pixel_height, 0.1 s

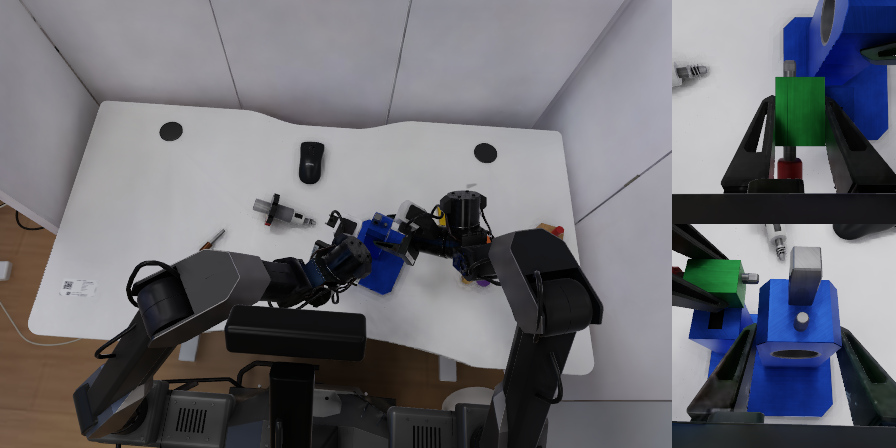R 112 840 325, -76 54 37, 44 -1 90, 55. L 34 851 287, 31 74 60, 90 -2 -43, 32. Camera 947, 1 93 38, 100 -1 0

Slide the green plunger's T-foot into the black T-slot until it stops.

R385231106500500500489 L352252096500501500488
